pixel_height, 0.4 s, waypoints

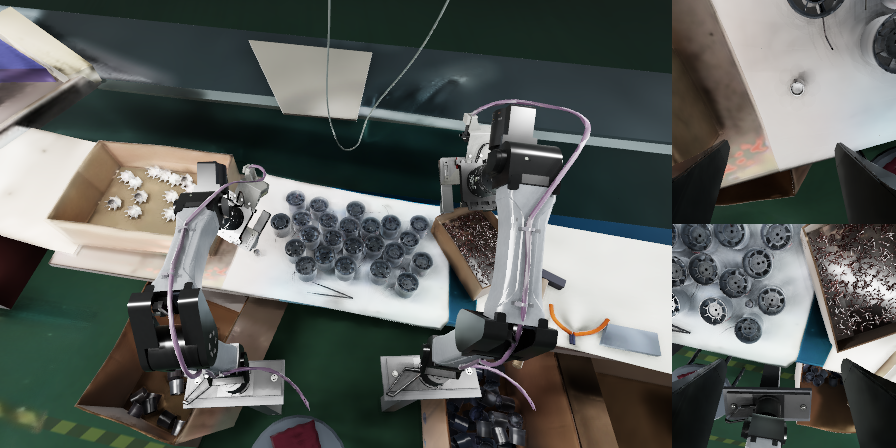R 273 614 416, -2 87 49, 100 -1 6, 87. L -222 796 443, 20 89 41, 85 4 -52, 81. Camera 927, 1 86 51, 100 -2 0

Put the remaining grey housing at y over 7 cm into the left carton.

R464205313500500500500 L276213107502533500501
